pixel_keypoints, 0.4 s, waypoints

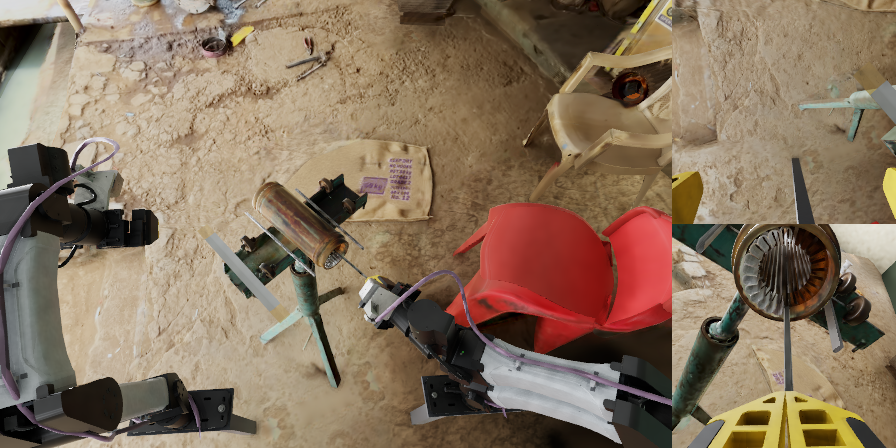R 75 123 795, -58 -52 63, 56 -82 -16, 0. L -390 15 686, -2 11 99, 100 -7 2, 94. Camera 1583, -1 -52 -86

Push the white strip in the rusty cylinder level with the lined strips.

R573642503530590500536579500 L243502500
